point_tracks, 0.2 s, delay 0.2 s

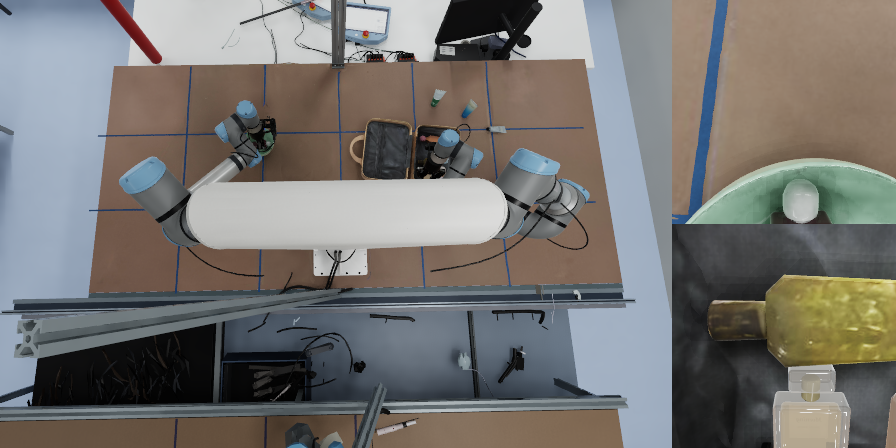R 450 -220 1663, -3 44 90, 99 12 -2, 39. L -372 -404 1690, 1 24 97, 13 96 -24, 39. Camera 1620, 0 -18 -98
0: (432.9, 165.6, 1.556)
1: (419.9, 179.4, 1.664)
2: (431.7, 180.7, 1.663)
10: (257.3, 132.7, 1.573)
11: (263.4, 149.9, 1.683)
12: (262.5, 139.4, 1.697)

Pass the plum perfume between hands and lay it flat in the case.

0: (436.1, 160.4, 1.492)
1: (421.5, 174.5, 1.600)
2: (433.7, 175.8, 1.602)
10: (255.0, 126.1, 1.507)
11: (261.9, 140.9, 1.621)
12: (261.6, 137.2, 1.626)
